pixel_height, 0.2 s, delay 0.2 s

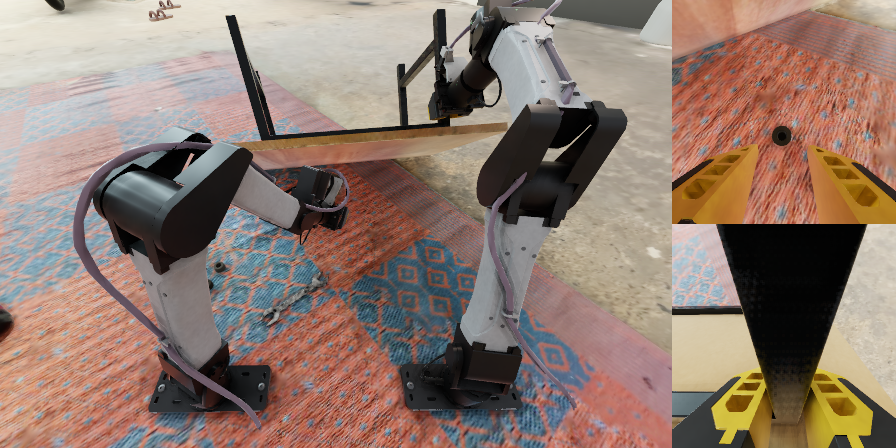R 257 296 616, -9 81 58, 99 0 15, 21. L -9 514 499, 33 65 68, 90 0 -43, 48. Camera 546, 0 75 66, 100 0 0

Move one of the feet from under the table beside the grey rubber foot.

R441115250500500500479 L335208018500500500501
